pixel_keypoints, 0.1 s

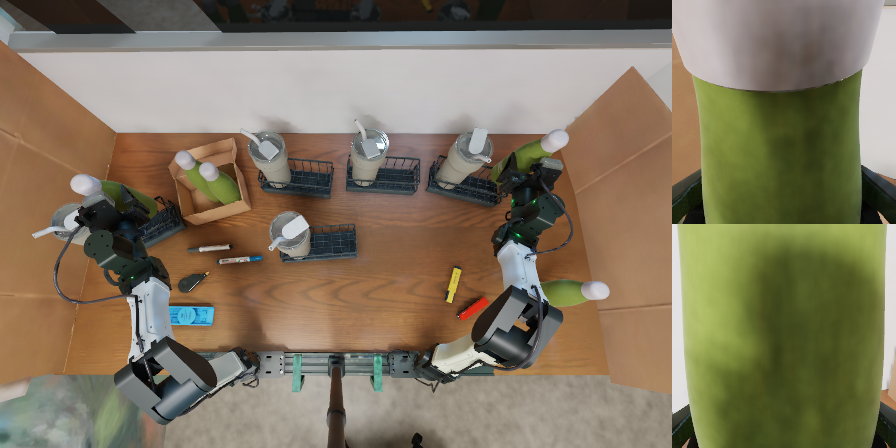R 492 -166 789, 22 -93 30, 98 21 -8, 70. L -535 -67 726, -50 -81 30, 86 -48 16, 65. Camera 981, 0 -27 -96

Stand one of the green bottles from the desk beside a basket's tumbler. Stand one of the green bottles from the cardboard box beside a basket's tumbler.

R685467495677400490697405494 L293523514285456509267470519
